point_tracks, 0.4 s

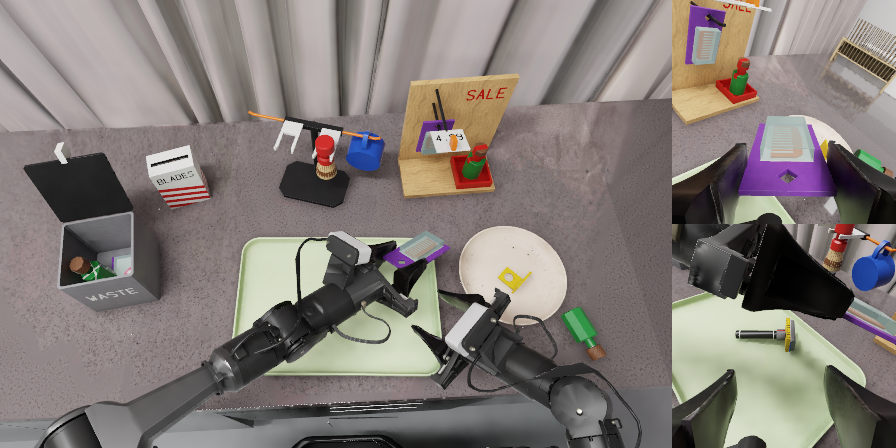R 145 134 699, -64 -34 69, 64 -73 24, 60. L 106 56 723, 76 -39 52, 65 43 -63, 56. Camera 848, -2 -46 -89
0: (504.1, 356.6, 0.616)
1: (417.0, 334.5, 0.689)
2: (448.6, 293.2, 0.708)
10: (346.8, 296.7, 0.660)
11: (423.5, 272.1, 0.699)
12: (387.1, 248.7, 0.747)

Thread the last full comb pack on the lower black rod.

0: (520.2, 342.6, 0.628)
1: (437.2, 337.8, 0.712)
2: (457.6, 290.2, 0.725)
10: (358.7, 291.8, 0.652)
11: (427.7, 282.4, 0.713)
12: (400.6, 251.5, 0.741)
